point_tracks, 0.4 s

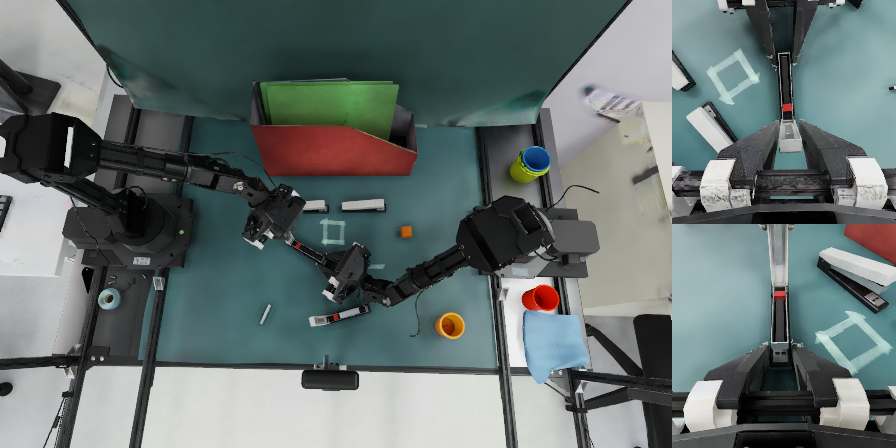R -32 96 979, -76 -31 57, 53 -81 26, 22. L -115 22 914, 40 53 75, -55 79 -26, 19. Camera 975, 1 -30 -95
0: (360.8, 280.0, 0.910)
1: (319.2, 268.5, 0.973)
2: (328.0, 254.7, 0.984)
10: (260.8, 205.1, 0.823)
11: (283.2, 239.8, 0.908)
12: (292.7, 226.9, 0.919)

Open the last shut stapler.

0: (362.2, 281.4, 0.912)
1: (323.2, 266.3, 0.979)
2: (327.3, 259.8, 0.984)
10: (258.0, 202.5, 0.827)
11: (283.5, 233.9, 0.914)
12: (288.2, 227.2, 0.920)
